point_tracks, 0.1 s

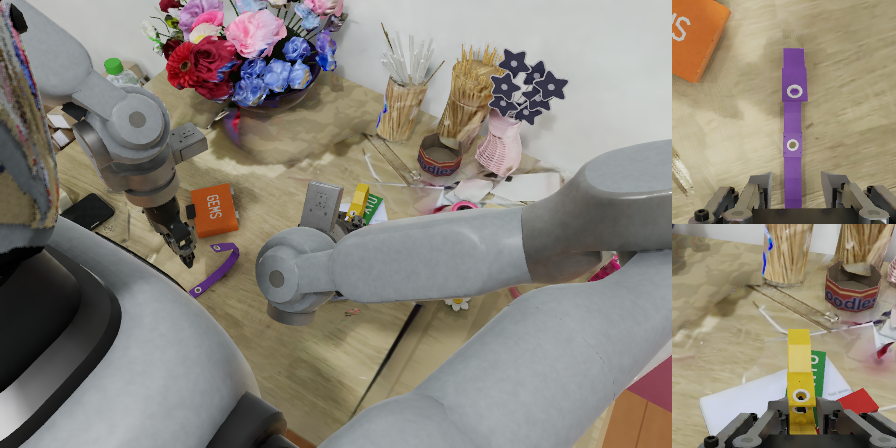R 26 -13 859, 25 -22 95, 95 26 -19, 19. L -255 55 865, 0 59 81, 68 59 -44, 35. Camera 848, 0 -59 -81
0: (333.7, 232.8, 0.745)
1: (340.6, 213.1, 0.862)
2: (363.1, 219.1, 0.855)
10: (164.7, 213.1, 0.769)
11: (192.9, 267.3, 0.853)
12: (174.8, 246.7, 0.877)

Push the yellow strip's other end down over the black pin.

0: (333.9, 233.9, 0.748)
1: (343.8, 214.9, 0.864)
2: (359.8, 219.1, 0.859)
10: (164.5, 213.3, 0.769)
11: (192.7, 267.2, 0.853)
12: (174.7, 246.9, 0.877)
